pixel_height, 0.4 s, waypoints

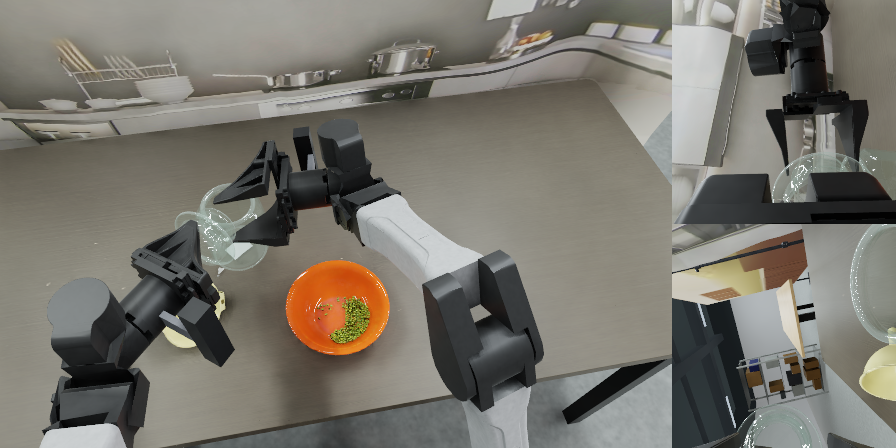R -152 582 418, -99 14 -5, 14 97 -17, 74. L -193 538 371, 51 6 86, 12 98 -14, 3. Camera 824, 0 82 58, 100 0 0

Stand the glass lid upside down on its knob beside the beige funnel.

R260216258527493487500 L164229298488491499497
